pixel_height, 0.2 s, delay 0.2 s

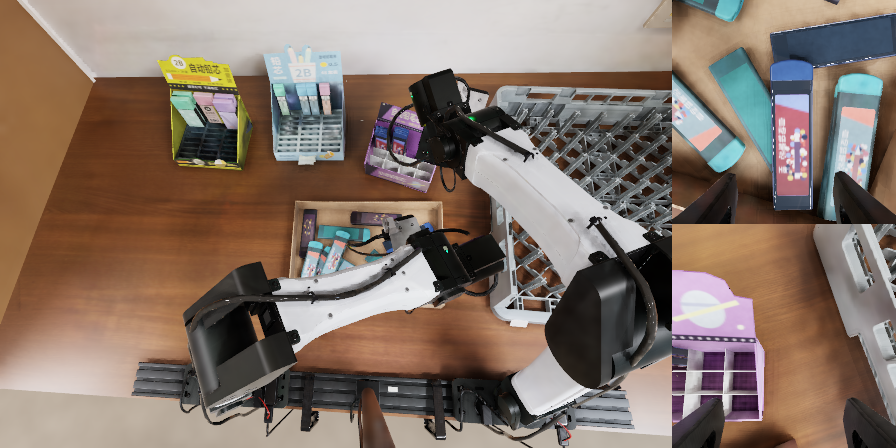R 174 587 384, 27 81 52, 92 -5 -39, 60. L 77 665 170, -10 94 32, 97 1 26, 45. Camera 750, -7 93 37, 100 7 0

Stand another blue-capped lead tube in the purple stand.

R464144182504499503501 L406271084501499500499
